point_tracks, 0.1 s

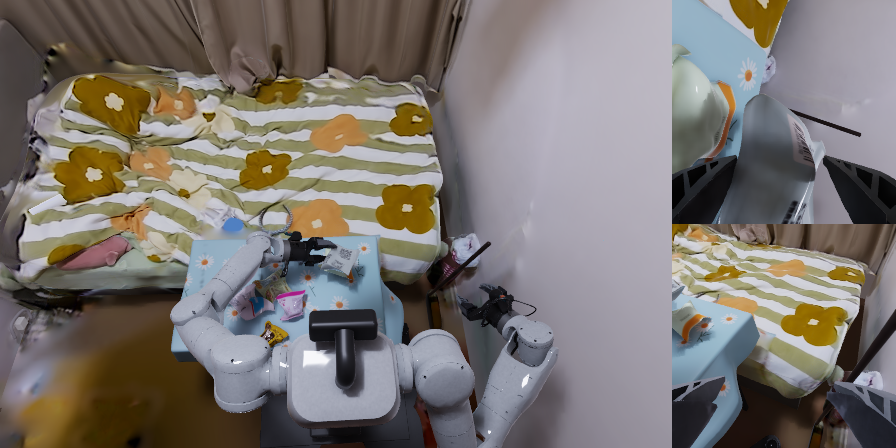R 412 210 1191, -34 -39 86, 92 -33 21, 79. L -18 102 1366, 91 6 42, 37 -61 -70, 61. Camera 1383, 2 -47 -88
0: (498.5, 316.0, 1.088)
1: (457.3, 298.9, 1.180)
2: (484.6, 286.9, 1.201)
10: (298.5, 251.9, 1.316)
11: (335.2, 246.4, 1.337)
12: (326.8, 259.3, 1.395)

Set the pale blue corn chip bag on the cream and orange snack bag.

10: (293.4, 247.7, 1.320)
11: (329.7, 243.4, 1.349)
12: (320.8, 255.7, 1.402)
